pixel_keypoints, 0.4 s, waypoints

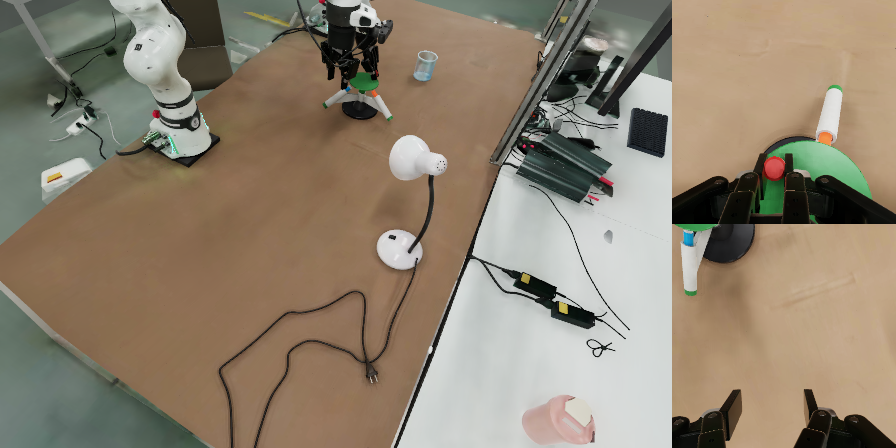R 4 -431 1061, -7 59 80, 66 63 -41, 57. L 149 -571 1346, 31 67 67, -35 74 -58, 18. Camera 882, 7 -59 -81

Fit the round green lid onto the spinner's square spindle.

R505228500494280498509296502 L520224513528273516529270508
